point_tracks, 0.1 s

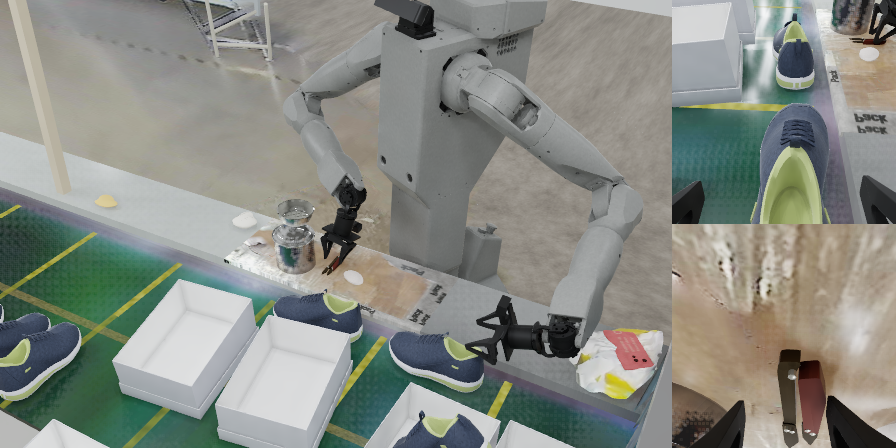R -7 104 2205, -26 89 37, 84 40 -36, 46. L 336 266 1754, -85 3 53, 45 -51 74, 89. Camera 1351, 0 -83 -56
0: (344.2, 222.9, 2.161)
1: (324.5, 253.7, 2.217)
2: (342.9, 262.8, 2.193)
10: (524.6, 337.3, 1.690)
11: (482.4, 320.7, 1.794)
12: (468.5, 348.9, 1.714)

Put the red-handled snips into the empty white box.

0: (345.0, 223.1, 2.162)
1: (325.5, 254.0, 2.218)
2: (343.8, 262.9, 2.194)
10: (524.7, 337.3, 1.690)
11: (482.5, 320.6, 1.795)
12: (468.5, 348.9, 1.714)
